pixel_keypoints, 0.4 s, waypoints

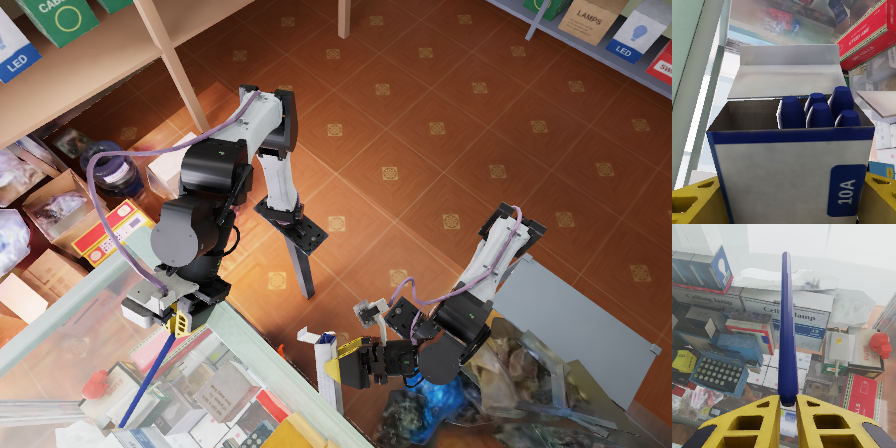R -230 151 583, -36 90 23, -89 -41 20, 8. L -2 235 682, -98 12 15, 16 6 99, 58. Camera 983, 0 -41 -91

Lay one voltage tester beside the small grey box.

R362564514344675514332664511 L569698500502697497495715504
